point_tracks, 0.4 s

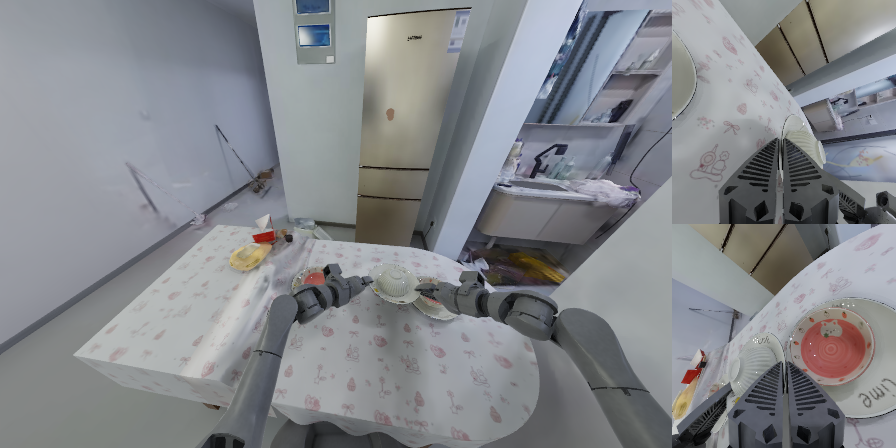R 317 251 730, -33 17 93, 69 71 12, 6. L 134 227 760, 64 6 76, 59 -68 -44, 6. Base. Camera 696, 0 -84 -55
0: (446.5, 295.3, 0.618)
1: (417.1, 287.5, 0.728)
2: (421.4, 292.0, 0.731)
10: (352.3, 286.8, 0.668)
11: (372.0, 279.3, 0.754)
12: (367.7, 282.9, 0.765)
base: (0.000, 0.000, 0.000)

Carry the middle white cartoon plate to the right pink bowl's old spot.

0: (445.2, 289.0, 0.639)
1: (416.9, 283.2, 0.748)
2: (420.1, 286.6, 0.751)
10: (353.8, 282.8, 0.684)
11: (372.0, 275.9, 0.772)
12: (368.7, 278.7, 0.781)
